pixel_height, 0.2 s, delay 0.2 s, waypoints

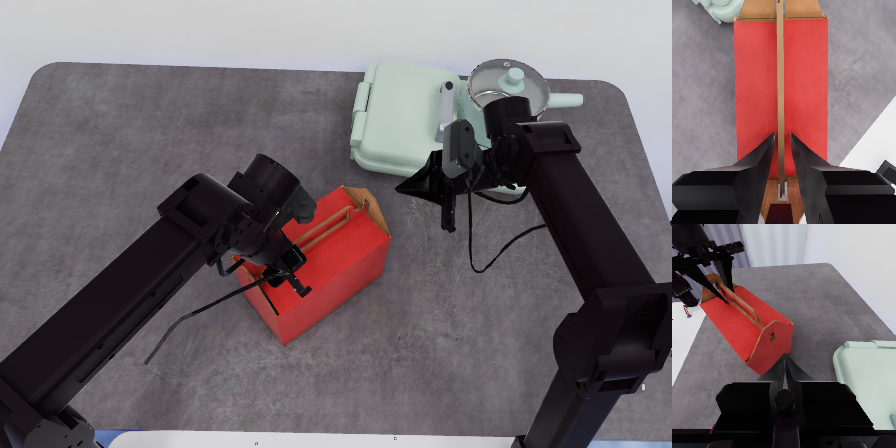R 126 652 418, -81 58 11, 13 0 99, 0. L -55 673 304, 27 94 20, 61 -1 -79, 20. Camera 850, 3 88 48, 100 -3 0

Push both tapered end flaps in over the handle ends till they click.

R404189197500500500500 L270257221510500488501
